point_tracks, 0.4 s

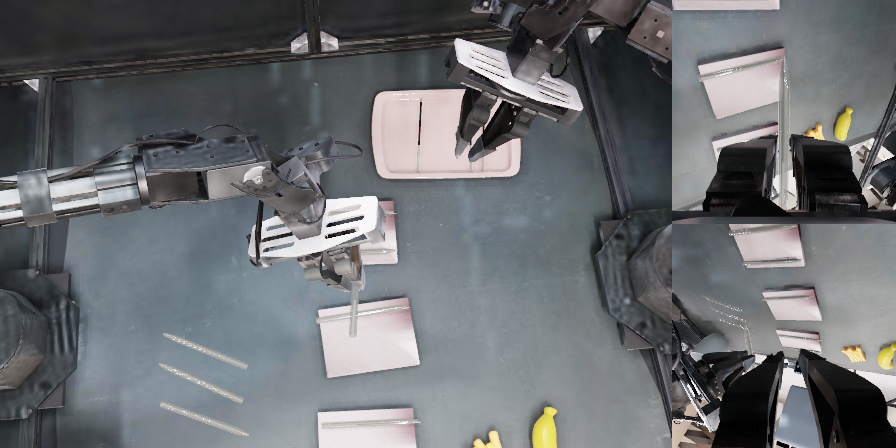R 150 -84 756, -39 61 70, 92 29 26, 9. L 20 67 773, 44 55 71, 90 -22 -38, 7. Camera 937, -1 -32 -95
0: (530.4, 68.7, 0.672)
1: (456.7, 145.8, 0.752)
2: (479.3, 154.1, 0.760)
10: (304.3, 224.8, 0.687)
11: (363.7, 279.5, 0.768)
12: (342.2, 283.8, 0.778)

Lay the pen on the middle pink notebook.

0: (530.0, 59.8, 0.710)
1: (466.8, 131.5, 0.800)
2: (488.9, 137.8, 0.805)
10: (319.8, 241.2, 0.692)
11: (366.8, 291.1, 0.781)
12: (351.0, 291.3, 0.789)
